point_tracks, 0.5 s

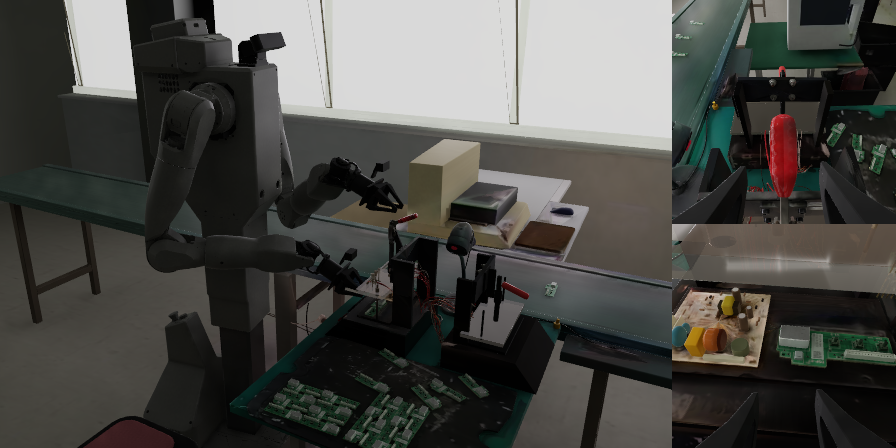R 81 210 1834, 81 54 -20, -42 31 -85, 35. L 173 -49 1696, 80 52 -31, -51 30 -81, 44. Camera 931, 0 -94 -34
0: (330.7, 270.1, 1.858)
1: (365.4, 288.3, 1.857)
2: (358.7, 295.5, 1.810)
10: (362.5, 186.0, 1.732)
11: (391.7, 210.2, 1.670)
12: (401.1, 203.9, 1.721)

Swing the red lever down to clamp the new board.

0: (322.0, 267.9, 1.837)
1: (357.5, 285.7, 1.839)
2: (350.0, 293.7, 1.788)
10: (371.1, 191.3, 1.721)
11: (401.4, 215.4, 1.662)
12: (409.5, 209.7, 1.708)
